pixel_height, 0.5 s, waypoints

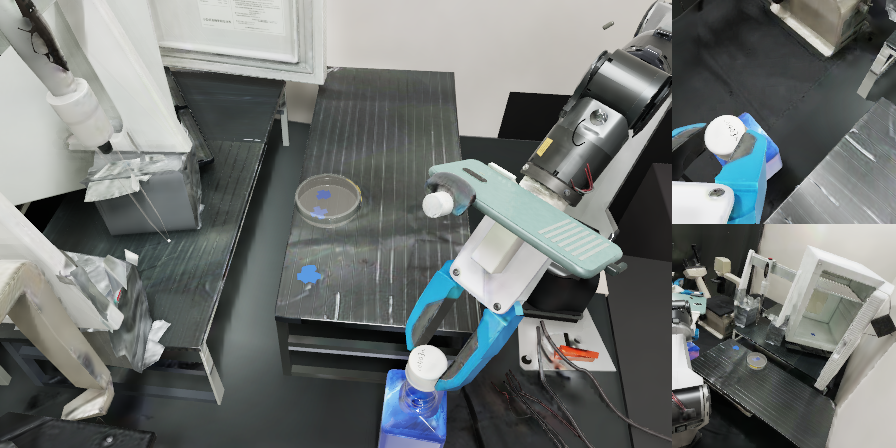R 100 485 273, -56 72 -40, -59 -1 81, 37. Camera 540, 0 72 69, 100 0 0

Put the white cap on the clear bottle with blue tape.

R432365057498499500463
